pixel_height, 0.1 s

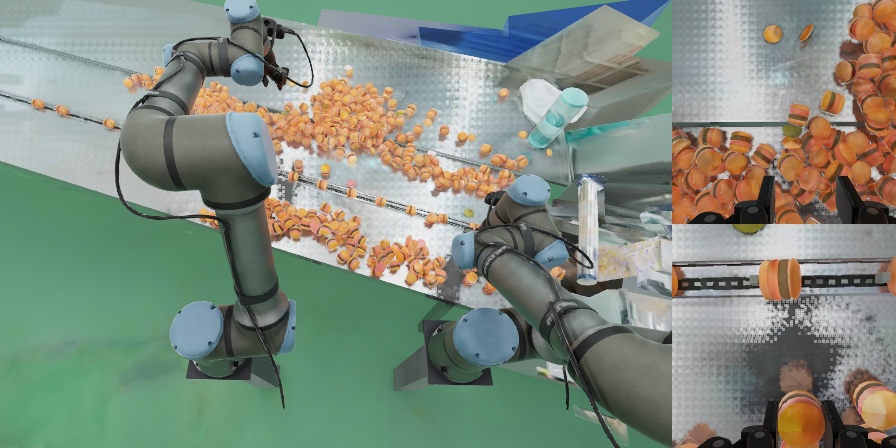R 413 965 426, 0 100 0, 95 0 -32, 32. L -187 815 918, 10 95 29, 95 0 -32, 43. Camera 999, 1 88 47, 100 -1 0

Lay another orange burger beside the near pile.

R476253017500500500468 L273084183500500500501
